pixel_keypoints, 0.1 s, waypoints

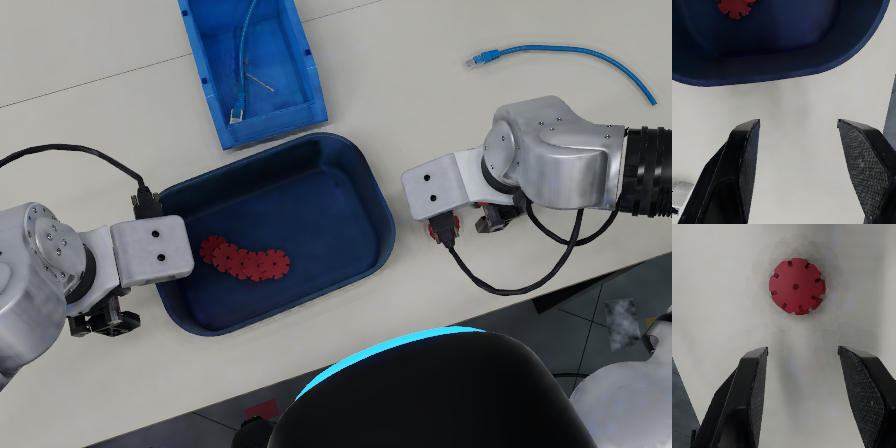R 147 -18 685, -5 30 95, -25 -93 28, 41. L -191 66 599, 12 27 96, 29 91 -29, 45. Camera 693, 0 -30 -96

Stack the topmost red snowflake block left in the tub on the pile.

R744381479699495482687419482 L300531542359630533346527534
